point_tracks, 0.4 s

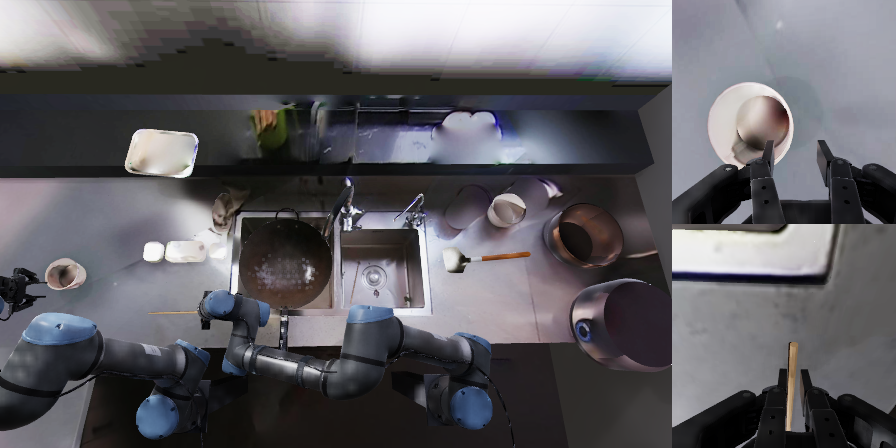R -474 315 1348, -45 29 84, 3 95 -31, 13. L -985 220 1258, 17 17 97, 2 98 -17, 40. Camera 1413, 3 -32 -95
0: (209.3, 308.7, 1.247)
1: (204.1, 307.3, 1.353)
2: (203.3, 316.8, 1.343)
10: (4.5, 289.8, 1.142)
11: (40.3, 299.0, 1.253)
12: (42.5, 280.7, 1.264)

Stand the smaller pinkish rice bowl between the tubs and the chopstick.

0: (219.9, 305.4, 1.198)
1: (215.1, 302.8, 1.307)
2: (213.8, 315.1, 1.294)
10: (24.4, 289.0, 1.200)
11: (57.0, 297.8, 1.311)
12: (58.9, 280.3, 1.321)
